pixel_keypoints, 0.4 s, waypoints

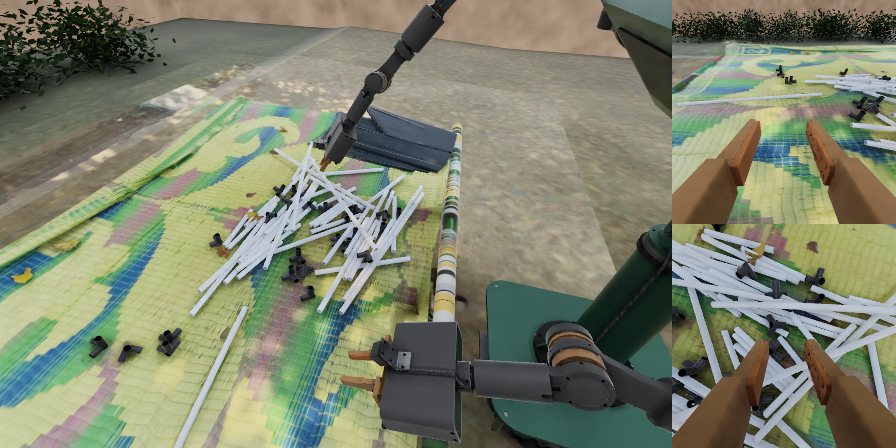R -39 -180 1012, -50 66 55, -3 -65 76, 24. L 26 212 488, -88 12 45, 30 -60 74, 32. Camera 668, 0 -77 -64

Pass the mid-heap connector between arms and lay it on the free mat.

R503423540481467546483457538 L600724500522693497513738504
